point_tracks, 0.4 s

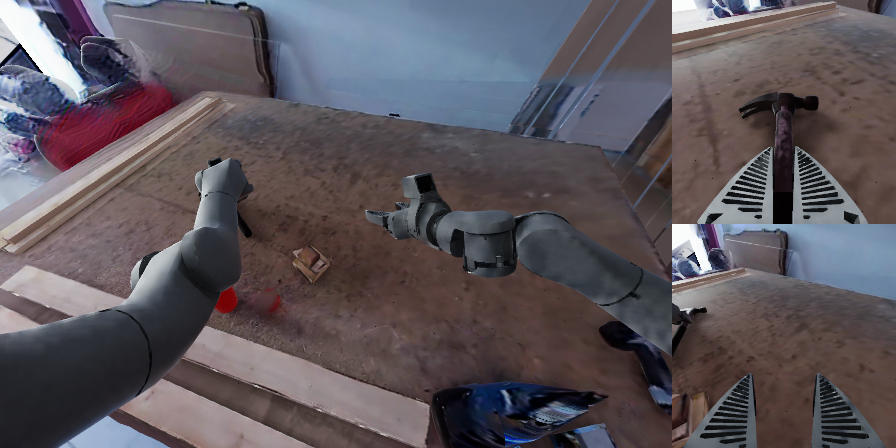R 124 -35 705, -28 -18 94, 94 -25 23, 78. L -378 -83 937, -41 6 91, 81 -43 39, 25. Base. Camera 660, 0 -68 -74
0: (408.0, 217.4, 0.591)
1: (366.3, 214.9, 0.693)
2: (400.4, 205.9, 0.716)
10: (228.3, 194.4, 0.828)
11: (232.8, 197.4, 0.946)
12: (220.2, 202.6, 0.928)
base: (0.000, 0.000, 0.000)

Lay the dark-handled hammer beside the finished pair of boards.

0: (407.9, 217.5, 0.591)
1: (366.1, 215.0, 0.693)
2: (400.4, 205.9, 0.716)
10: (228.1, 193.9, 0.828)
11: (229.2, 198.3, 0.941)
12: (223.6, 200.6, 0.933)
